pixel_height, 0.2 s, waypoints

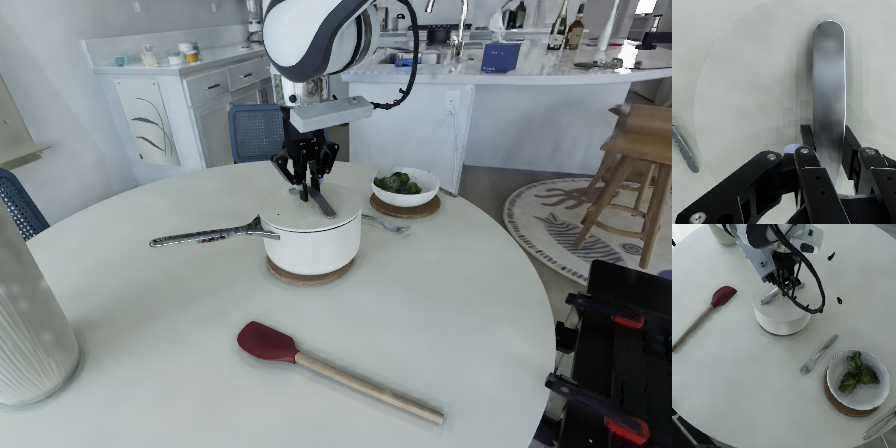R -57 295 613, 3 100 -1, -82 2 -58, 22. Camera 445, -1 51 86, 100 2 0

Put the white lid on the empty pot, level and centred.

R309194147501500502478
